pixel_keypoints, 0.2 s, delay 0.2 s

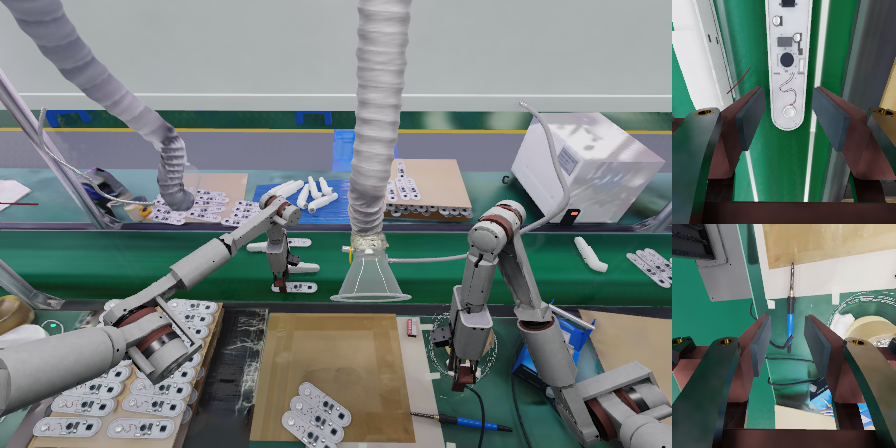R 226 286 603, 7 84 54, 12 -54 83, 32. L -155 177 961, 0 72 70, -3 70 -71, 43. Base. Camera 812, 0 -72 -70

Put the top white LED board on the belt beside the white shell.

R628663500622747496617705503 L432533440436591441440560450 B500500500
